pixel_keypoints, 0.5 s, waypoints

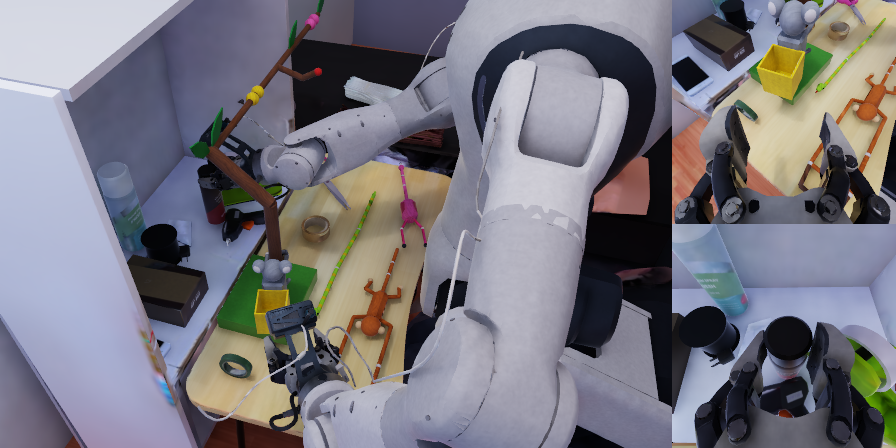R -279 -103 1311, -87 8 49, 33 -65 68, 42. L -70 188 973, -35 -35 87, 93 -26 27, 75. Camera 957, 0 -73 -69

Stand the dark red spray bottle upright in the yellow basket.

R437407474383413470386404448 L481738500485659501427689499
